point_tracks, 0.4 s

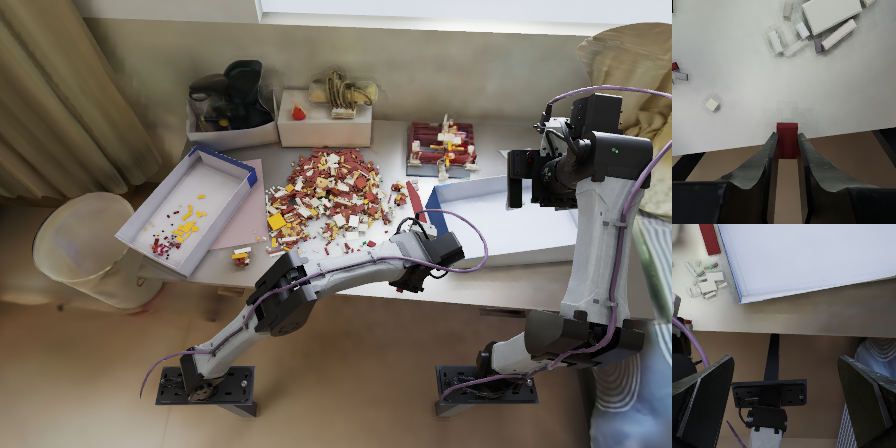R 375 -39 768, 5 5 100, 100 1 -5, 87. L 160 140 979, 9 10 99, 95 28 -12, 15. Camera 960, -2 -51 -86
0: (566.5, 196.0, 0.649)
1: (504.8, 203.0, 0.771)
2: (562.4, 203.6, 0.766)
10: (406.4, 284.0, 0.860)
11: (409.3, 284.0, 0.977)
12: (395.3, 279.7, 0.981)

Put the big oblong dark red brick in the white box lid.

0: (566.5, 196.0, 0.648)
1: (504.8, 203.0, 0.771)
2: (562.4, 203.6, 0.766)
10: (407.5, 276.4, 0.835)
11: (410.1, 275.0, 0.952)
12: (401.8, 272.7, 0.955)
